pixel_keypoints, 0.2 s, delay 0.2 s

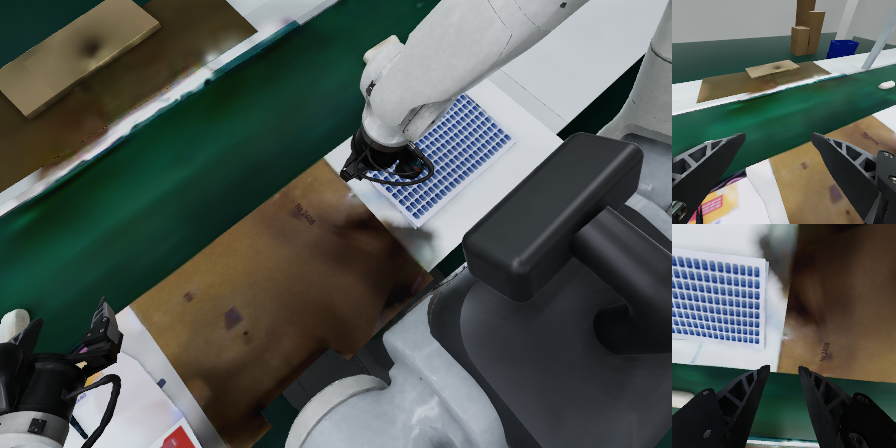R 48 -110 678, -13 21 97, -69 68 -24, 37. L -357 127 491, -26 -55 79, 95 -29 11, 82. Camera 752, 1 -33 -94

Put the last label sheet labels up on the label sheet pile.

R537365486533392489510425487
